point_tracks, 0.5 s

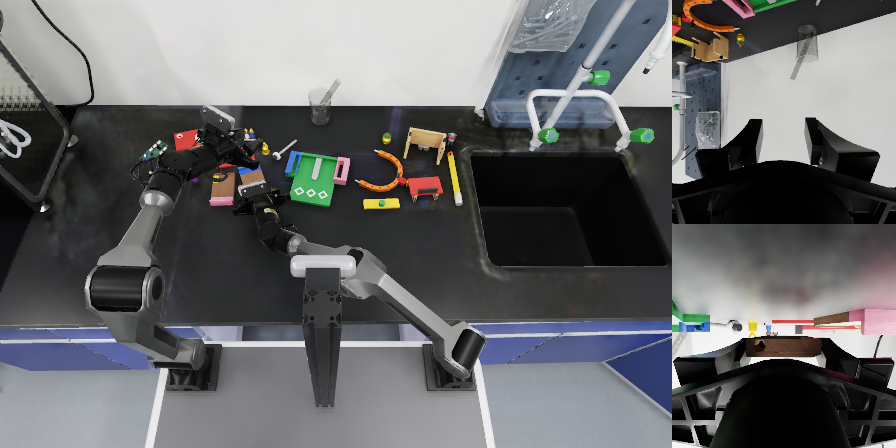R -229 -97 1201, -32 -60 74, -94 28 -18, 64. L -202 -196 957, 51 -43 75, -82 -50 27, 40. Camera 1038, 2 -50 -87
0: (265.0, 214.4, 1.113)
1: (271.2, 186.7, 1.209)
2: (242.8, 194.3, 1.194)
10: (210.6, 154.8, 0.867)
11: (238.7, 133.4, 0.965)
12: (258.7, 145.0, 0.948)

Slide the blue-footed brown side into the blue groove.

0: (270.9, 202.4, 1.112)
1: (267.0, 177.3, 1.203)
2: (252.6, 181.9, 1.193)
10: (211.7, 153.8, 0.878)
11: (237.9, 133.0, 0.976)
12: (254.2, 142.9, 0.968)
